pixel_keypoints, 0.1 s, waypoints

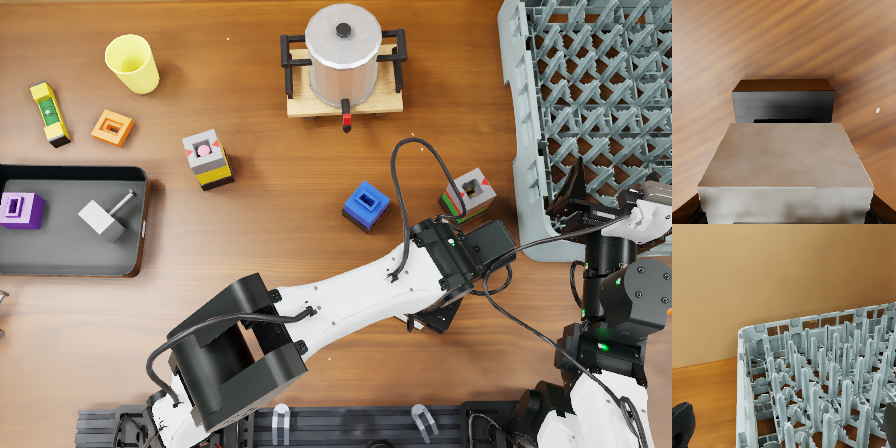R 354 -63 723, 20 -92 33, 98 22 2, 93. L 115 117 832, 1 31 95, 87 46 -16, 52. Camera 898, -1 -30 -95

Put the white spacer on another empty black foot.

R773559499733412500818441500 L588588507598626507560597506
